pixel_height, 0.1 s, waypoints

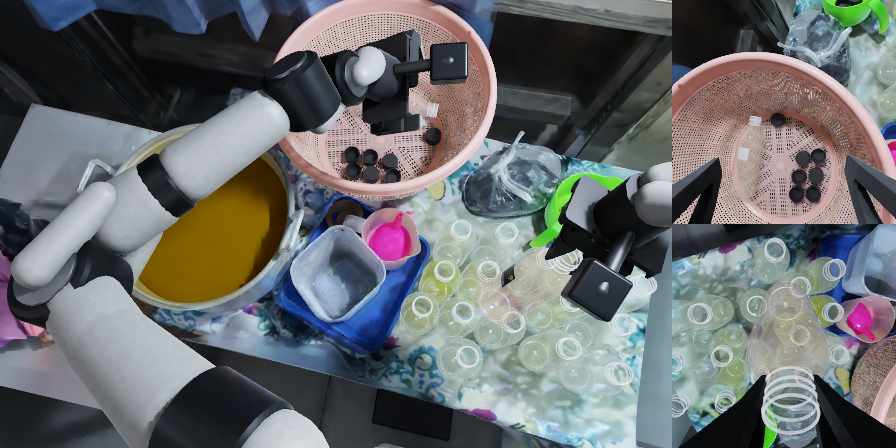R 207 552 130, -28 94 -17, -81 -14 56, 27. L 56 584 376, 54 81 22, -4 29 -96, 78. Camera 919, -10 95 31, 99 10 0

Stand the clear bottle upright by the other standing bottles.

R577314367495489483494 L405062313524495529502
